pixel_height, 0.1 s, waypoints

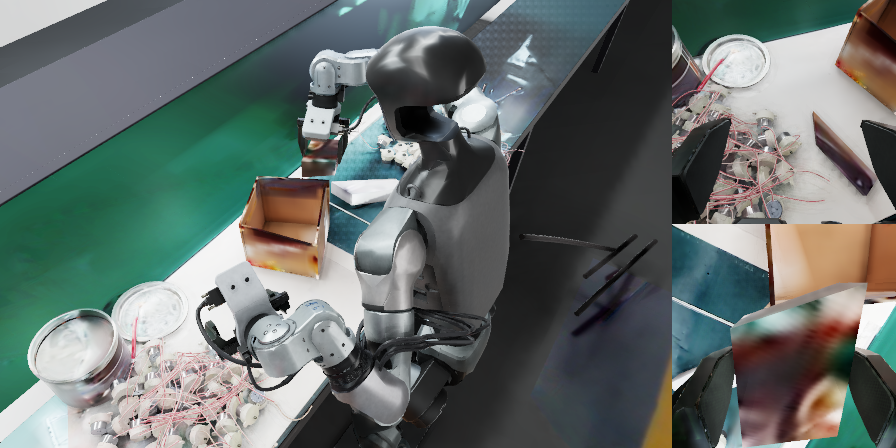R -25 658 782, -6 96 -27, -98 -1 19, 62. L -141 640 414, -45 57 69, 83 -1 56, 82. Camera 833, 0 74 67, 100 0 0

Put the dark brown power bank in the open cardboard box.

R290177175502513498459
